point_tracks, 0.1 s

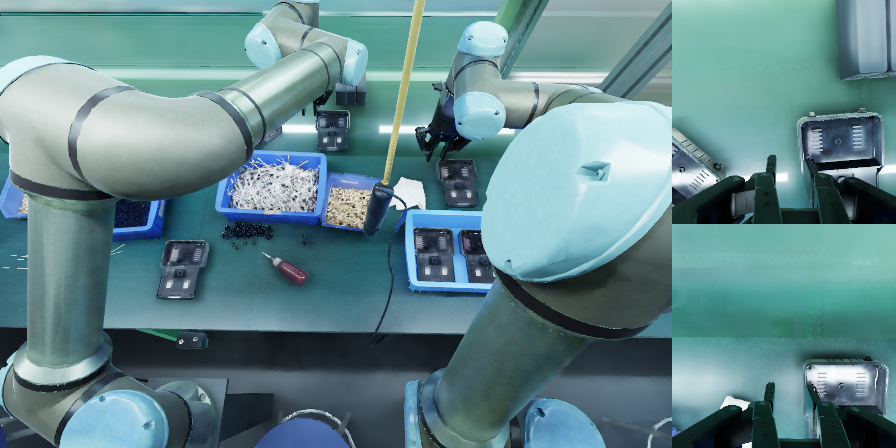R 251 -173 843, 1 44 90, 100 1 -2, 30. L -73 -313 919, 1 45 89, 99 10 -5, 28. Camera 753, -1 -44 -90
0: (449.9, 121.2, 0.736)
1: (425.7, 155.3, 0.844)
2: (445.9, 155.5, 0.843)
10: (305.8, 72.6, 0.812)
11: (318.2, 110.5, 0.918)
12: (300.9, 109.1, 0.921)

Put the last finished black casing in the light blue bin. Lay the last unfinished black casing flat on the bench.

0: (423.3, 103.0, 0.739)
1: (402.4, 137.9, 0.848)
2: (422.4, 138.0, 0.848)
10: (281.7, 73.7, 0.785)
11: (296.9, 115.0, 0.887)
12: (280.3, 108.9, 0.897)
